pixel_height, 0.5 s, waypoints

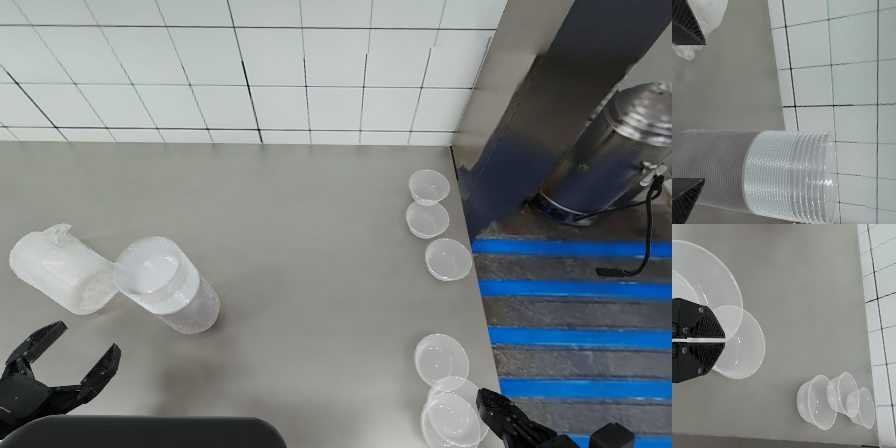R 262 677 64, -41 56 72, 91 23 34, 5. L -419 623 171, 33 25 91, 94 2 -34, 108. Camera 793, 0 85 52, 100 0 0

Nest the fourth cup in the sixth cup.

R488409111502500500497
